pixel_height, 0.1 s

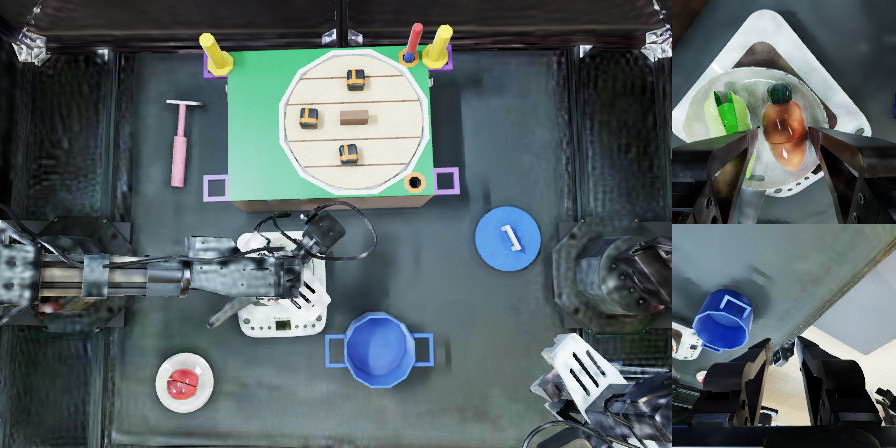R 255 599 -149, -29 94 -20, 58 0 -82, 20. L -91 786 -6, 2 100 0, 74 -1 -67, 42. Camera 851, -1 99 11, 100 1 0

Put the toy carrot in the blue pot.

R550396252500500500501 L285277055500500503458
